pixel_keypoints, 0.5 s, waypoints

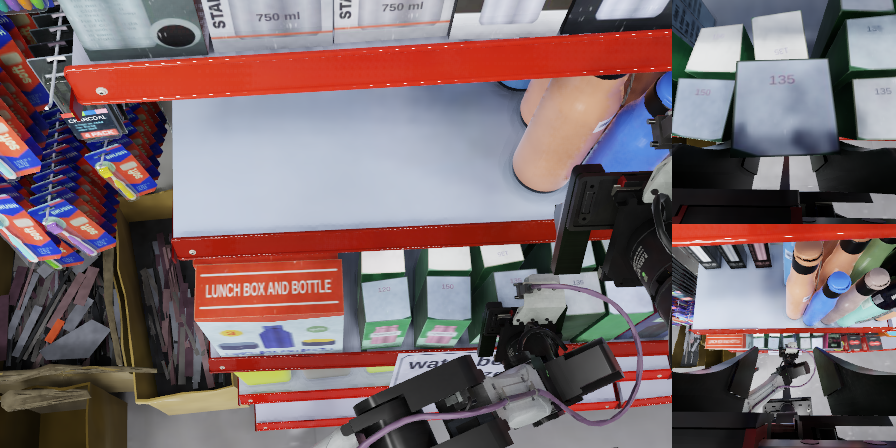R 245 -12 630, -4 -60 80, 100 -3 2, 87. L 261 142 1088, -5 -60 80, 100 -2 5, 62. Camera 884, 0 -38 -93

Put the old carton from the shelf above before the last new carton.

R830619500713483500837477500 L688721527683633524656635527
